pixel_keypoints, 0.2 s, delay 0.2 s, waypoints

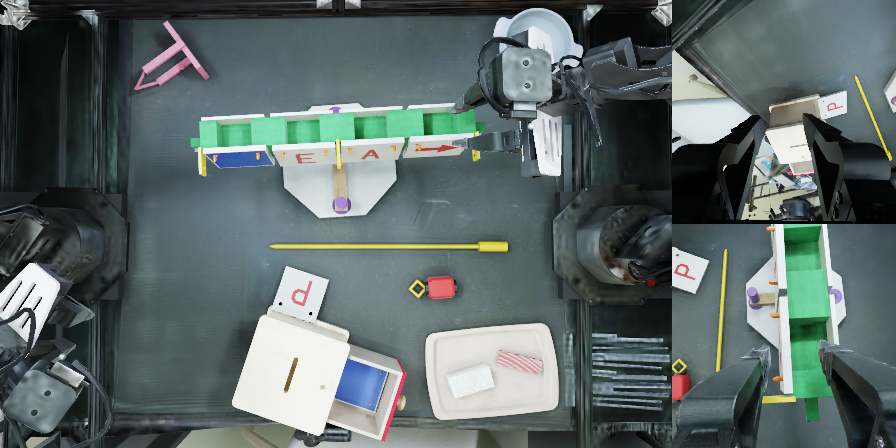R 148 -117 571, -70 8 71, -4 -100 6, 32. L -307 124 568, 23 19 96, 55 -84 3, 32. Camera 862, -1 -4 -100

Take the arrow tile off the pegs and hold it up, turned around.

R723321513624396512620329514 L150660500254632499231682500
